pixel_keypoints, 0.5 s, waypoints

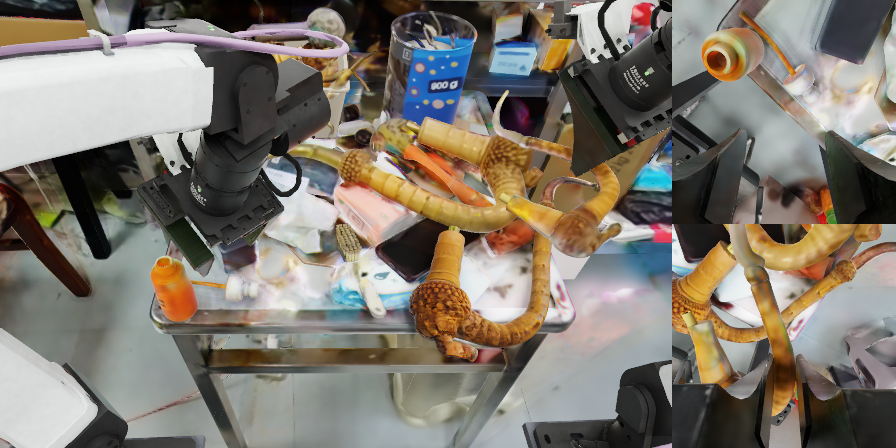R 279 -73 529, -26 32 91, 85 -38 38, 17. L -131 29 549, -38 38 84, 69 -50 53, 63. Camera 556, 3 -67 -74

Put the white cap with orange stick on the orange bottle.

R879320462775416472786406462 L436424568423486542383554514
